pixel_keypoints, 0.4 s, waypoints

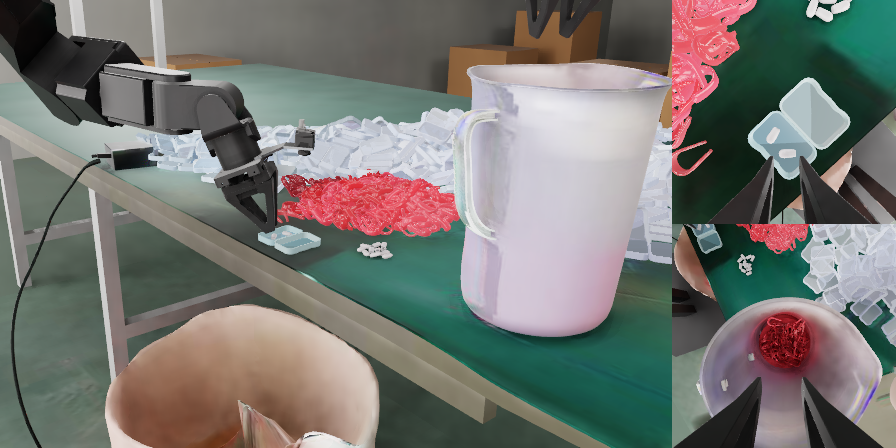R 213 -197 677, -9 83 54, 94 -10 32, 33. L -93 -3 945, 36 89 28, -5 32 -95, 21. Camera 337, 1 -94 -33

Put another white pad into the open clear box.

R750084500690204499738203501 L502367474529499474532485470
